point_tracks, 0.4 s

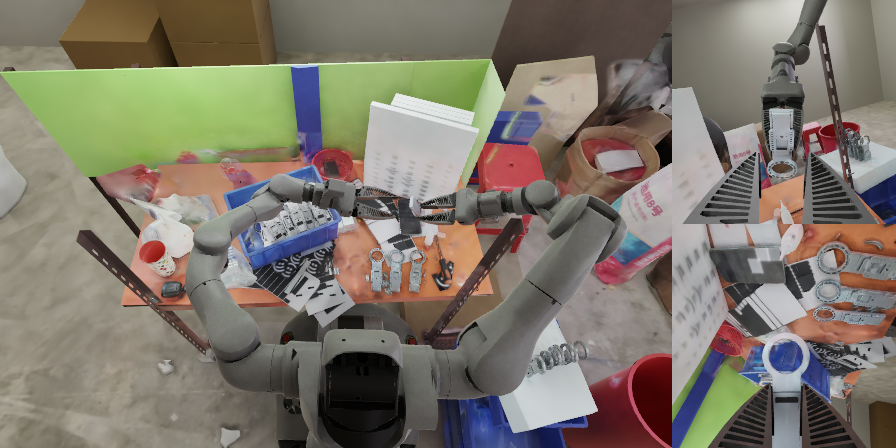R 266 -35 1217, -78 8 62, -15 94 -32, 31. L 167 -53 1201, 99 16 1, -15 94 -30, 53. Camera 1246, 0 -54 -84
0: (461.5, 208.3, 1.142)
1: (424.0, 204.9, 1.225)
2: (422.5, 220.5, 1.209)
10: (352.3, 200.0, 1.200)
11: (390.2, 217.9, 1.190)
12: (392.9, 195.4, 1.212)

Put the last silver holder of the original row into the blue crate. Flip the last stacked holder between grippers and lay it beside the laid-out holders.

0: (461.3, 208.7, 1.142)
1: (423.1, 209.7, 1.219)
2: (422.6, 215.9, 1.213)
10: (353.4, 200.6, 1.198)
11: (392.0, 217.6, 1.185)
12: (394.3, 194.7, 1.207)
